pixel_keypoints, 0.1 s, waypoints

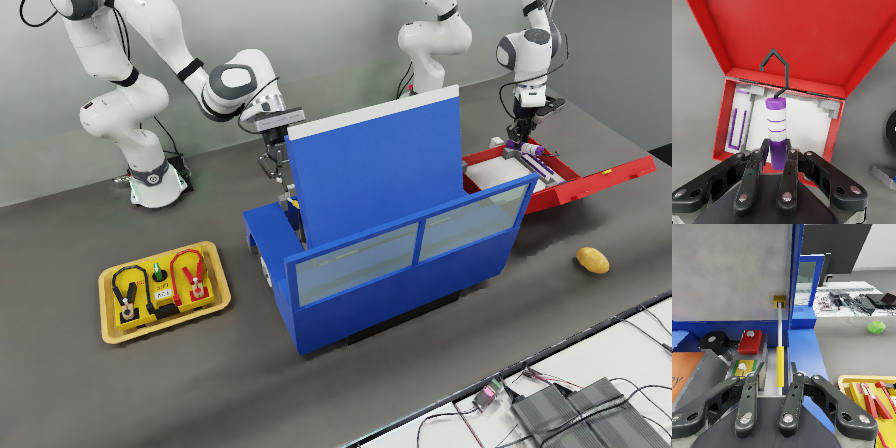R -107 -99 1177, 32 95 -1, -91 30 -29, 42. L 595 -262 1504, 15 72 68, -79 50 -36, 28. Camera 1077, 0 -70 -71

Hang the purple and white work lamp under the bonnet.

R442375500470436501445447499 L680325481674378484679374477
